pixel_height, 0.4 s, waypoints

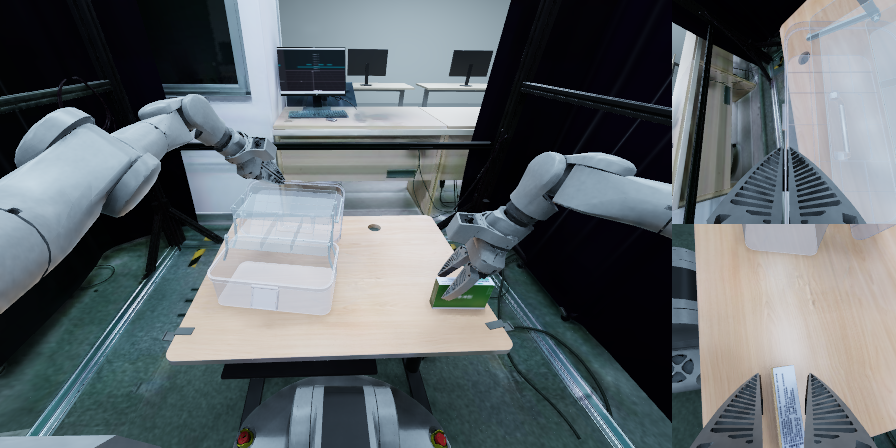R 282 495 491, -29 94 18, 14 -14 98, 60. L -175 360 810, 42 71 57, -10 65 -75, 3. Base. Camera 574, 1 54 84, 100 -1 0

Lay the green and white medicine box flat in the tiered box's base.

R446284078500500500478 L281181214500500500497 B500500500
